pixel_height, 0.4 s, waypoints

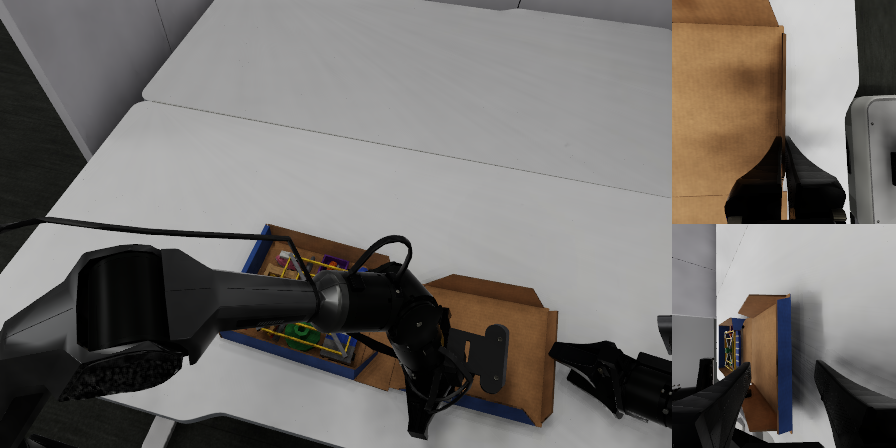R 314 625 224, -59 57 57, 57 80 -19, 68. L 142 643 193, 34 93 -12, -31 -1 -95, 3. Camera 689, 0 81 59, 100 0 0

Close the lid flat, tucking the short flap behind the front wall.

R562366051501499502501 L445390050501502498497
